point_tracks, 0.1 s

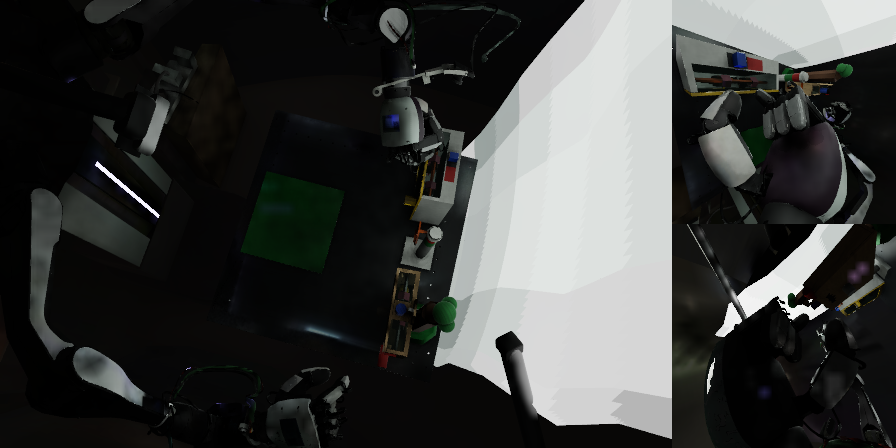R -4 274 939, 56 -64 54, -72 -5 69, 27, tips 19 99 73, 20 46 77, 16 74 8, 35 72 0, 51 73 -14. L 183 -159 1032, 32 26 91, -13 97 -23, 25, tips 32 -94 68, 30 -42 69, 21 -72 11, 36 -69 -3, 50 -67 -14. Camera 1162, 0 -26 -97
0: (293.2, 435.4, 0.875)
1: (343.2, 381.5, 0.923)
2: (324.3, 374.9, 0.955)
3: (0.019, 0.099, 0.073)
4: (0.020, 0.046, 0.077)
5: (0.016, 0.074, 0.008)
6: (0.035, 0.072, 0.000)
7: (0.051, 0.073, -0.014)
10: (418.7, 115.4, 0.922)
11: (428.2, 153.4, 1.027)
12: (430.3, 132.1, 1.037)
13: (0.032, -0.094, 0.068)
14: (0.030, -0.042, 0.069)
15: (0.021, -0.072, 0.011)
16: (0.036, -0.069, -0.003)
17: (0.050, -0.067, -0.014)

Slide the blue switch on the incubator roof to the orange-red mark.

0: (293.2, 435.5, 0.874)
1: (344.4, 381.9, 0.921)
2: (323.2, 374.6, 0.957)
3: (0.019, 0.098, 0.073)
7: (0.052, 0.073, -0.014)
10: (426.2, 117.3, 0.918)
11: (434.9, 158.5, 1.020)
12: (438.1, 133.8, 1.033)
